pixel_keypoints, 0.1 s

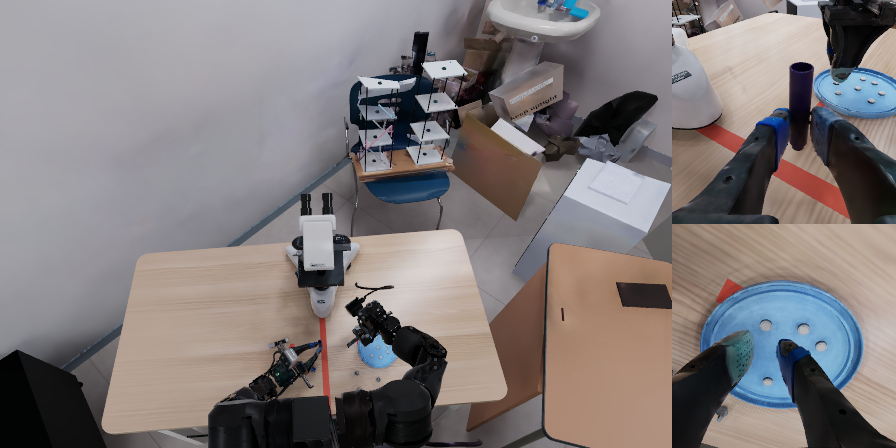R 102 354 1262, 2 55 83, 80 -51 32, 18. L -53 368 1209, 79 -51 33, 61 65 -46, 13. Camera 1285, -2 -56 -83

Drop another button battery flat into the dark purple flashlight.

R535651506527678504538664507 L449721500485687502480679498
